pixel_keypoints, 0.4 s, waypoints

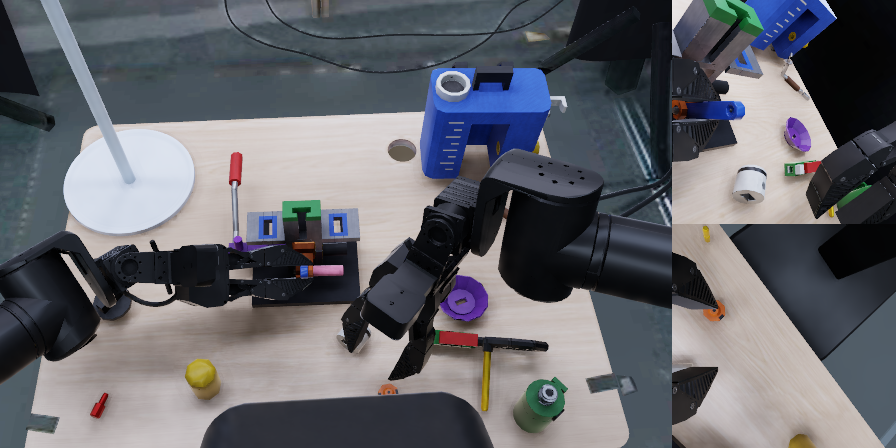R 51 167 852, -25 71 65, -81 -52 27, 56. L -50 67 950, 85 1 53, 2 100 -5, 16. Camera 906, 0 -54 -84

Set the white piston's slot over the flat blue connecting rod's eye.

R576511631561640591515591591 L386575500465581500465561500
